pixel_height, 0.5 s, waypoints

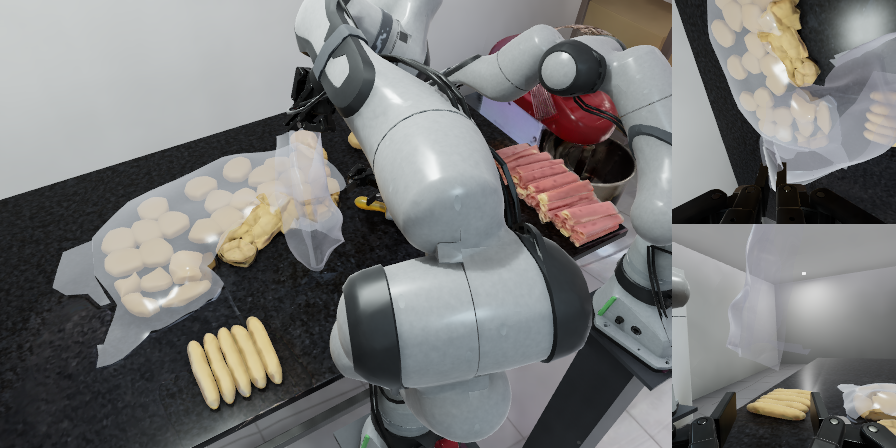R 54 886 961, -62 -12 -78, -79 5 61, 60. L -74 588 825, -55 81 21, 36 45 -82, 9. Camera 1057, 0 72 70, 100 0 0

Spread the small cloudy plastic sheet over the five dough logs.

R358188184499502508501 L293120473499500502491
